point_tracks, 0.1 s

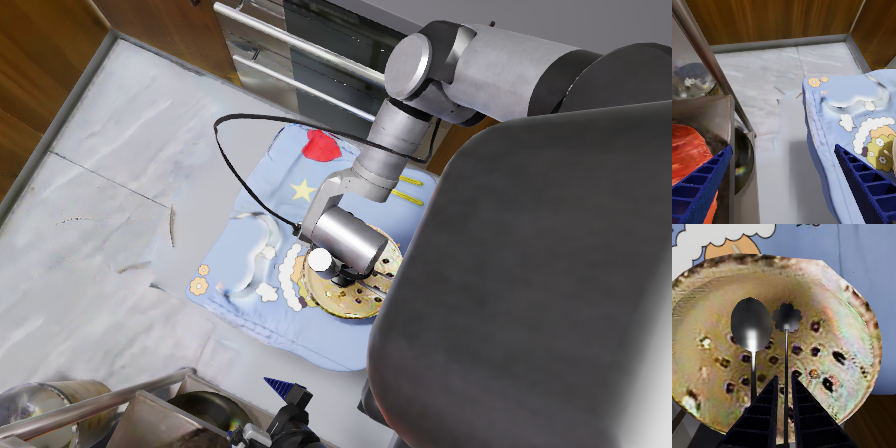R 43 79 1013, 5 21 98, 42 -89 17, 15. L -147 313 845, -66 -33 67, 55 -82 14, 103. Camera 1093, 0 -18 -98
0: (356.3, 253.7, 0.895)
1: (353.3, 270.3, 1.010)
2: (360.2, 254.9, 1.016)
10: (292.4, 452.7, 0.764)
11: (270.7, 376.3, 0.853)
12: (228.8, 439.4, 0.836)

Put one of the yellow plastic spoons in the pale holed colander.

0: (357.4, 252.2, 0.880)
1: (354.1, 269.2, 0.994)
2: (361.3, 253.1, 1.000)
